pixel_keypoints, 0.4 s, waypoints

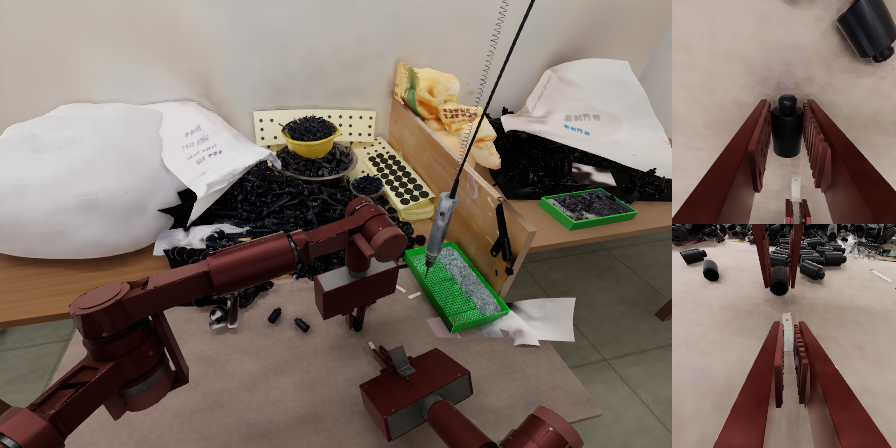R 89 260 635, -36 -11 93, 91 -27 32, 6. L 41 210 702, 0 77 63, 91 -26 32, 19. Base. Camera 641, 0 -77 -64

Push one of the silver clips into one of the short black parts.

R570741531533694528542688524 L523598510526646507513654509 B500500500
